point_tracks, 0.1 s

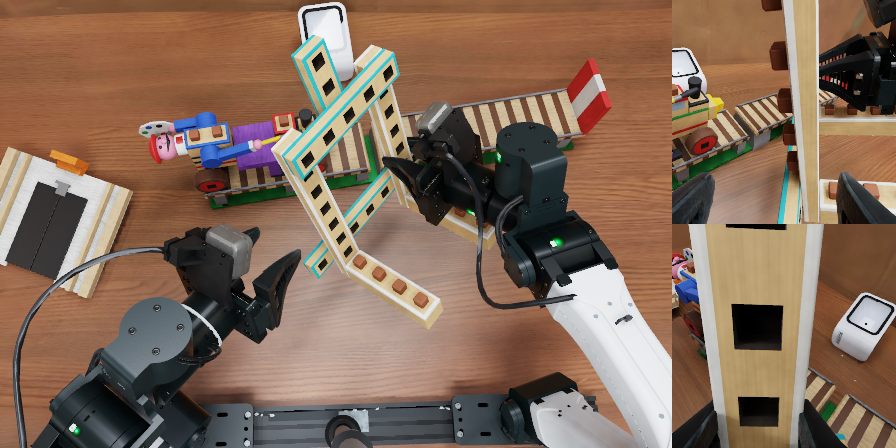R 79 -87 706, -72 -43 55, 64 -72 27, 31. L -72 29 624, 57 -63 52, 82 39 -42, 56. Camera 910, 1 -31 -95
0: (481.1, 192.5, 0.640)
1: (386.4, 168.8, 0.699)
2: (411.0, 140.7, 0.713)
10: (195.6, 329.0, 0.562)
11: (298.6, 264.5, 0.608)
12: (245.7, 236.2, 0.640)

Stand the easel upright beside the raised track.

0: (469.9, 186.9, 0.639)
1: (378.1, 156.2, 0.691)
2: (387.0, 144.7, 0.698)
10: (195.6, 329.0, 0.562)
11: (299.0, 264.7, 0.608)
12: (245.3, 236.0, 0.641)
